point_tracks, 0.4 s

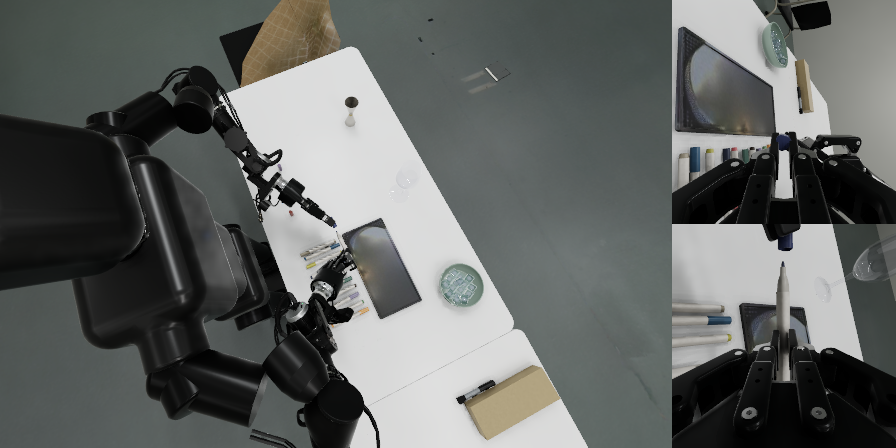R 29 86 900, 38 -51 77, 76 -31 -58, 11. L -17 -7 896, 80 59 11, 7 10 -99, 11. Camera 1012, 0 -27 -96
0: (329.8, 280.1, 0.808)
1: (341.8, 254.7, 0.909)
2: (350.1, 252.0, 0.891)
10: (296.9, 196.7, 0.882)
11: (330.6, 222.1, 0.880)
12: (330.0, 221.1, 0.911)

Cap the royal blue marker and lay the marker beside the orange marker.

0: (329.7, 280.1, 0.808)
1: (342.6, 254.4, 0.908)
2: (349.1, 252.3, 0.894)
10: (297.7, 199.1, 0.883)
11: (330.6, 225.0, 0.888)
12: (330.3, 224.3, 0.907)
